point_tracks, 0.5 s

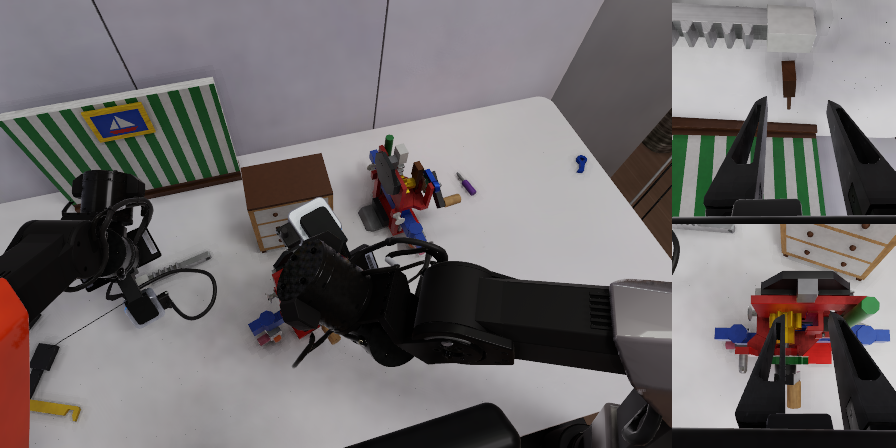R -31 52 539, -41 -20 89, 84 -46 29, 26. L -332 58 685, -32 13 94, -82 46 -35, 36. Camera 663, 0 -52 -85
0: (354.7, 301.4, 0.433)
1: (294.7, 275.5, 0.533)
2: (326.6, 257.5, 0.546)
10: (112.5, 256.1, 0.572)
11: (106.9, 269.6, 0.675)
12: (141.9, 252.3, 0.695)

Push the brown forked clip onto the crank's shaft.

0: (354.7, 301.4, 0.433)
1: (294.6, 275.6, 0.533)
2: (326.8, 257.4, 0.546)
10: (112.4, 255.2, 0.579)
11: (107.5, 268.8, 0.682)
12: (141.6, 251.6, 0.701)
